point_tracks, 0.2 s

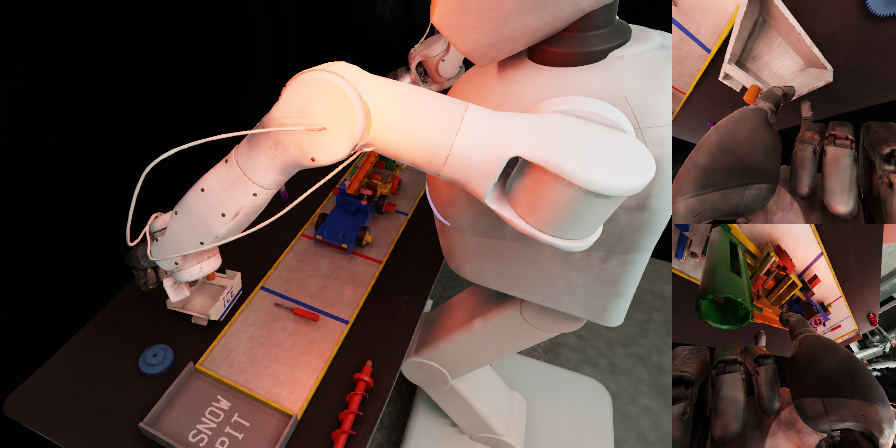R 116 -227 1130, -10 82 56, 88 34 -34, 33, tips -54 -72 198, -51 -113 198, -28 -77 96, -8 -81 90, 9 -89 81. L -308 118 889, 0 74 67, -96 -19 21, 17, tips -50 80 193, -49 105 193, -29 79 95, -10 81 92, 9 87 82. Camera 765, 0 -73 -68
0: (390.4, 85.5, 1.063)
1: (372.7, 130.4, 1.139)
2: (391.9, 136.1, 1.121)
3: (-0.054, -0.072, 0.198)
4: (-0.051, -0.113, 0.198)
5: (-0.028, -0.077, 0.096)
6: (-0.008, -0.081, 0.090)
7: (0.009, -0.089, 0.081)
10: (163.5, 240.1, 0.809)
11: (171.0, 281.9, 0.893)
12: (187.5, 285.9, 0.886)
13: (-0.050, 0.080, 0.193)
14: (-0.049, 0.105, 0.193)
15: (-0.029, 0.079, 0.095)
16: (-0.010, 0.081, 0.092)
17: (0.009, 0.087, 0.082)

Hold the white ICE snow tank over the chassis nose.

0: (390.4, 85.5, 1.063)
1: (372.4, 130.4, 1.139)
2: (392.4, 136.3, 1.121)
3: (-0.054, -0.073, 0.197)
4: (-0.050, -0.112, 0.198)
10: (163.9, 244.6, 0.813)
11: (170.9, 285.5, 0.898)
12: (188.1, 289.7, 0.890)
13: (-0.049, 0.081, 0.192)
17: (0.009, 0.088, 0.082)
